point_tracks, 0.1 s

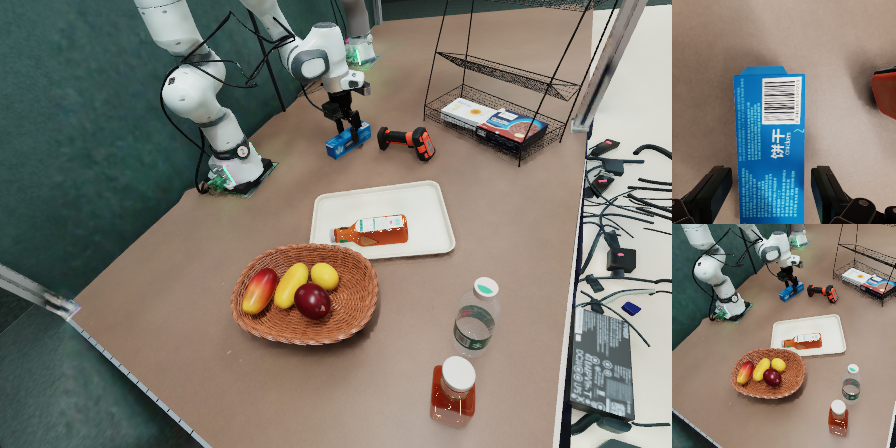R 46 -323 1088, 21 65 73, 59 51 -63, 68. Camera 635, -21 -65 -73
0: (342.0, 106.1, 1.001)
1: (341.3, 132.9, 1.116)
2: (355.9, 140.6, 1.061)

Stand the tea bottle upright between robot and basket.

0: (338.6, 98.4, 0.975)
1: (338.5, 126.6, 1.091)
2: (352.9, 134.4, 1.035)
